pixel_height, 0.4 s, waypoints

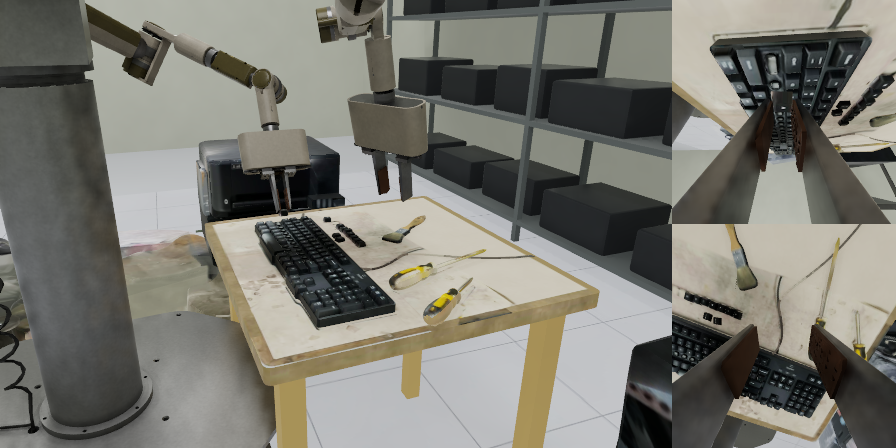R 106 268 897, 15 98 15, 69 1 -73, 46. L -118 355 1066, 17 85 -50, 95 0 31, 16. Camera 421, 0 35 94, 100 0 0

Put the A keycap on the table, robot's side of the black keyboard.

R395189153500500500499 L246219062500492500496
